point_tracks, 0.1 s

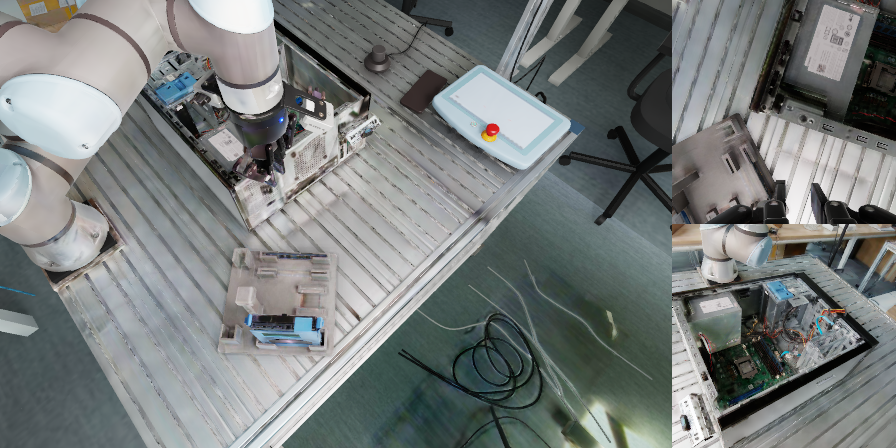R -104 -86 613, -1 45 89, 49 -78 40, 24. Camera 728, 0 -45 -89
0: (261.6, 122.9, 0.506)
1: (266.9, 182.2, 0.604)
2: (281.3, 163.4, 0.622)

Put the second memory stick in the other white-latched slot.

0: (280.5, 200.8, 0.553)
1: (287.9, 245.6, 0.650)
2: (290.3, 223.7, 0.670)
